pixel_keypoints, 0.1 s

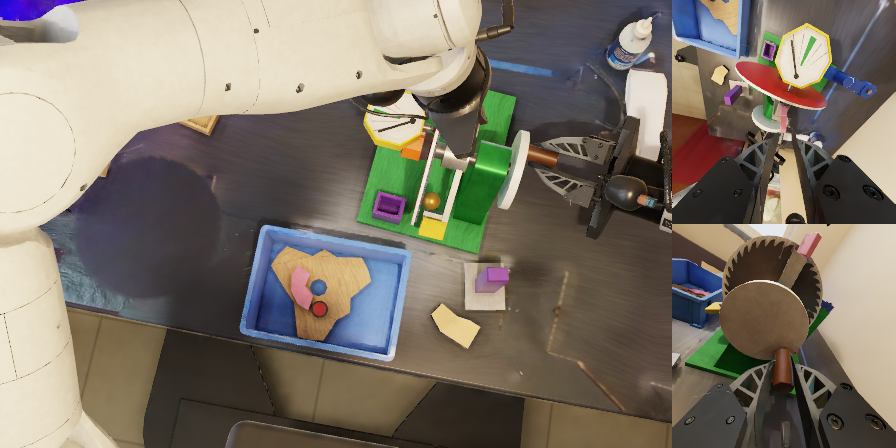R 245 -86 1004, -84 -34 41, 23 -93 -29, 21. L 142 -118 855, 36 17 92, -12 -97 23, 21. Camera 1068, 0 -23 -97

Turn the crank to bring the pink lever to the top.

R795444501691431503705365499 L606276515632307513636367511
